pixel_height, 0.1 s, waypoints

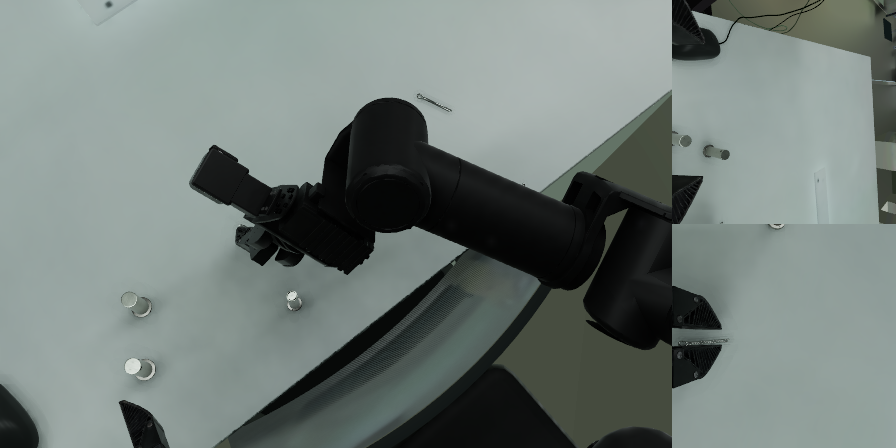R -104 950 249, -40 89 22, 46 -1 89, 15. L -255 771 1, -43 58 69, 86 3 51, 108. Camera 1002, 0 97 25, 100 0 0

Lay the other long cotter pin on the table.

R261218057500500500520
